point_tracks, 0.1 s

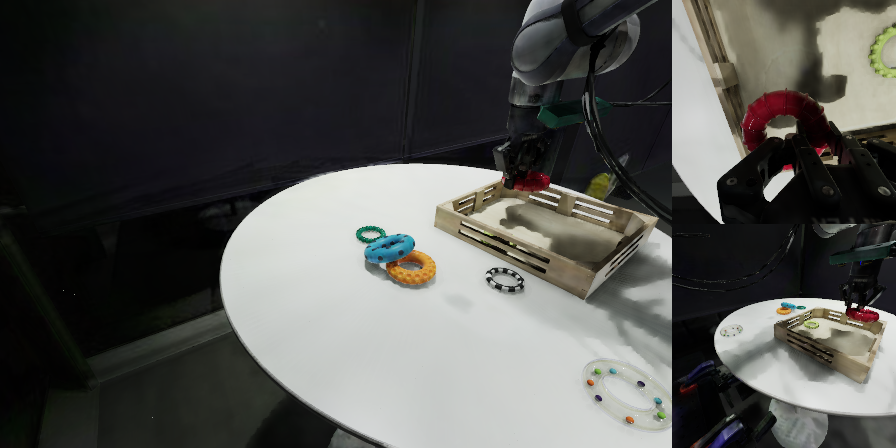R 399 -93 717, 7 87 49, -93 23 -28, 30. Camera 365, -4 -87 -49
0: (527.1, 127.2, 0.658)
1: (523.7, 179.8, 0.724)
2: (506.5, 184.2, 0.710)

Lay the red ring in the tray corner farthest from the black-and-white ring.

0: (524.3, 128.9, 0.664)
1: (517.7, 182.1, 0.725)
2: (510.7, 184.0, 0.720)
